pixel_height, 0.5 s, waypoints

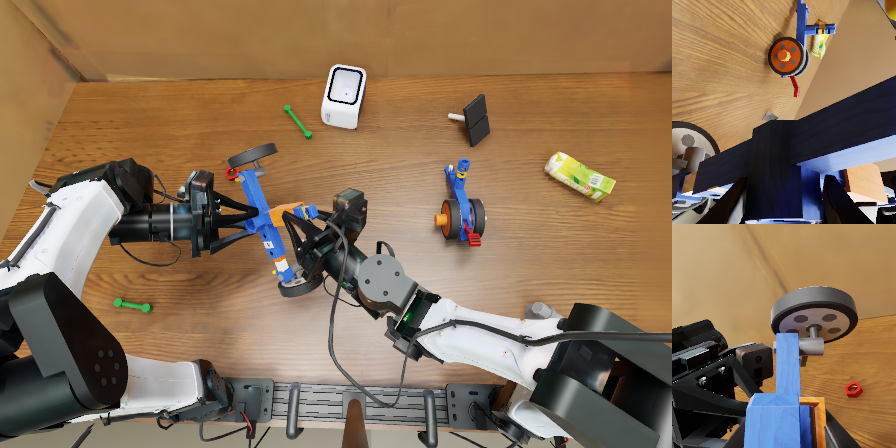R -87 511 228, -71 -2 70, 60 51 62, 27. L -170 548 236, 90 41 17, 32 -86 39, 33. Camera 748, -4 92 38, 100 5 0

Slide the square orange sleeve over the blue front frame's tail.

R294218227496499499480 L248223195498500502479
